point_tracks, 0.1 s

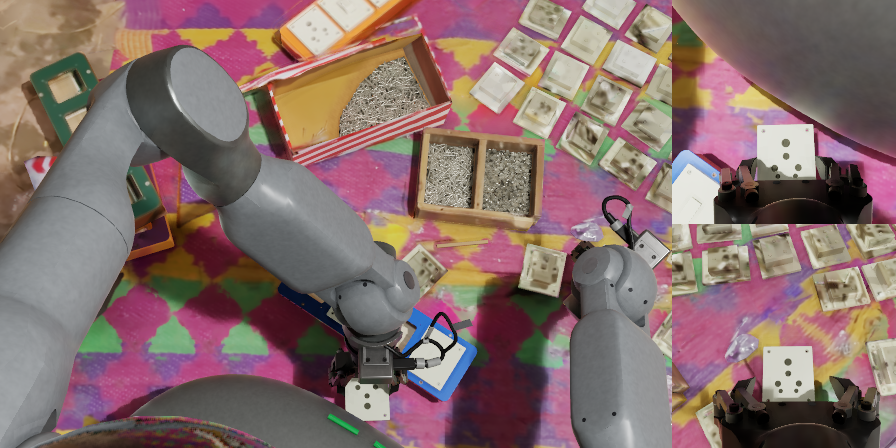R 420 78 1286, 30 1 95, 70 68 -22, 83. L 46 247 1229, 0 56 83, -100 3 -2, 64. Camera 1304, 0 -31 -95
0: (610.5, 279.0, 1.172)
1: (583.7, 251.8, 1.298)
2: (635.3, 298.4, 1.275)
10: (369.4, 357.1, 1.130)
11: (338.5, 392.9, 1.228)
12: (395.5, 391.2, 1.230)

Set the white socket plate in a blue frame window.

0: (610.5, 279.0, 1.172)
1: (583.7, 252.0, 1.298)
2: (635.3, 298.5, 1.275)
10: (374.5, 345.9, 1.116)
11: (353.6, 383.9, 1.214)
12: (393.6, 380.4, 1.216)
